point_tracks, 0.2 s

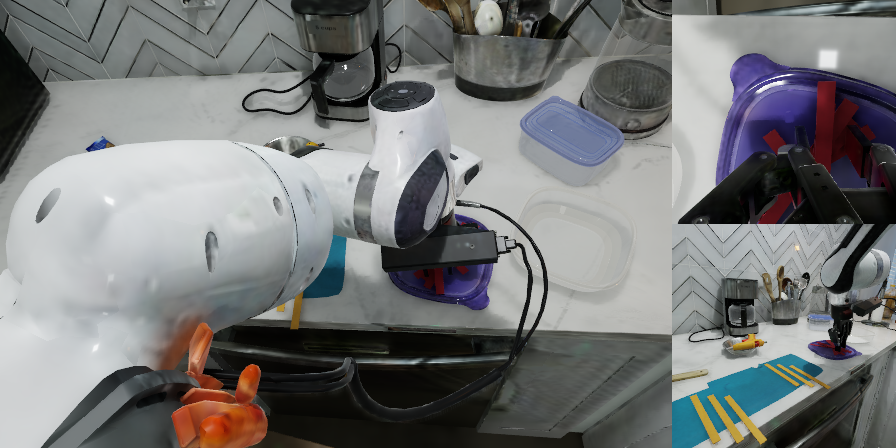R 162 69 754, 27 61 75, -96 12 25, 33. Camera 702, -12 -57 -81
0: (428.2, 221.4, 0.664)
1: (454.7, 265.6, 0.747)
2: (420.9, 268.7, 0.761)

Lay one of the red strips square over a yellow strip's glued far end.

0: (428.0, 221.9, 0.663)
1: (454.3, 266.0, 0.746)
2: (421.1, 268.9, 0.760)
